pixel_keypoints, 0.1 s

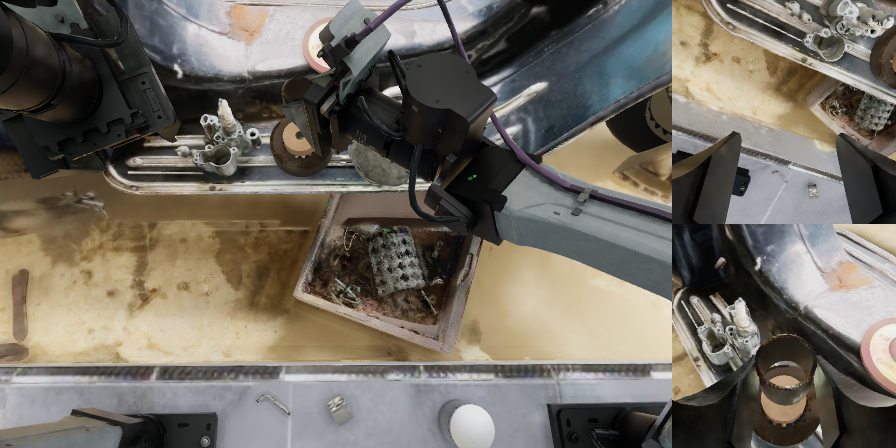R -44 -156 478, -80 -53 27, 59 -77 25, 41. L -210 -82 393, -14 -9 99, 91 -40 9, 75. Camera 552, 1 -31 -95

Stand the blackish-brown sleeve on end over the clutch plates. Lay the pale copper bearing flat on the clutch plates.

R538396561459332569470318546 L207367450334357460239411472
